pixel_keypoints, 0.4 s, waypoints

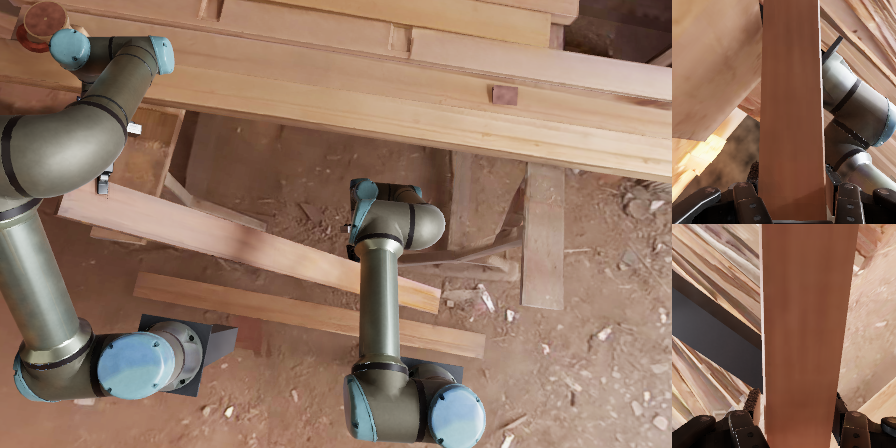R 95 166 1578, 2 100 -2, -67 3 74, 55. L -534 -75 1020, 1 100 -4, 67 -4 -74, 51. Camera 1863, 8 -19 -98

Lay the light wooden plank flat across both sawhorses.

R527520500530571512524570489 L266372500267451517264452485
